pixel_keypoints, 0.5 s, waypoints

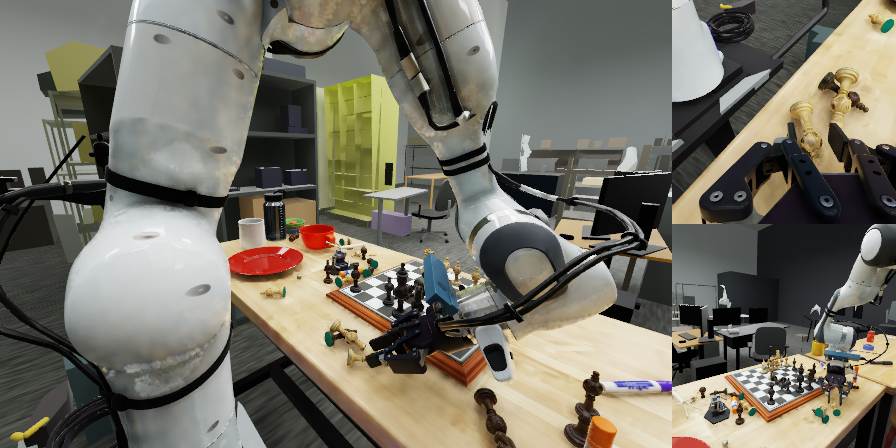R 69 225 485, -81 47 36, 27 -24 93, 38. Camera 370, 0 -97 -25

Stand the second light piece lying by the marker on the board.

R598661507534715507539681506
